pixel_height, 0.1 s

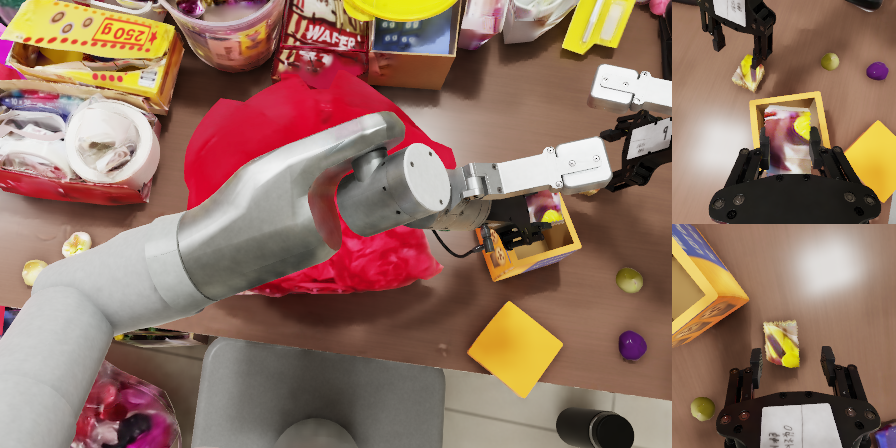R 363 781 273, -33 94 11, 31 -1 95, 54. L 238 707 184, 71 69 13, 18 0 -98, 33. Camera 865, 2 97 23, 100 -2 0

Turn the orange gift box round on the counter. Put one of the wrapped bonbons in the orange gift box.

R598169052499495500501 L539213132500500500497
